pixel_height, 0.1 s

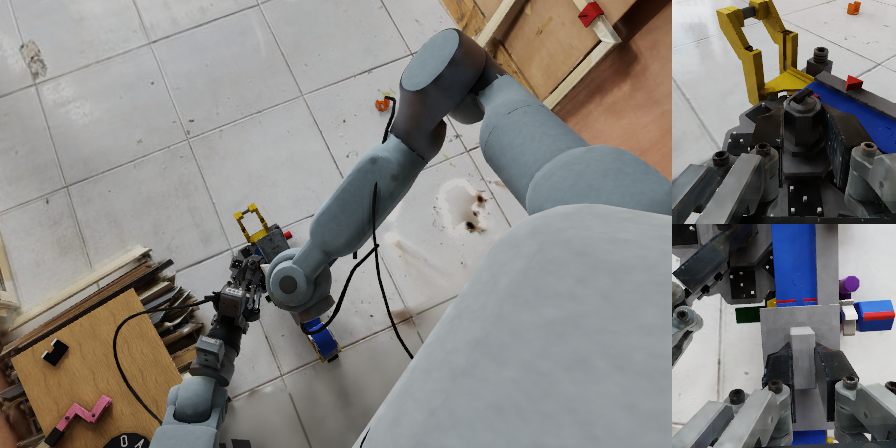R -87 1072 223, -10 98 15, 85 1 53, 14. L -166 1073 274, 23 34 91, 97 1 -25, 22. Camera 1181, 0 95 32, 100 0 0

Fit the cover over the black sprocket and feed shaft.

R290286111501502503486 L253267105500500500478
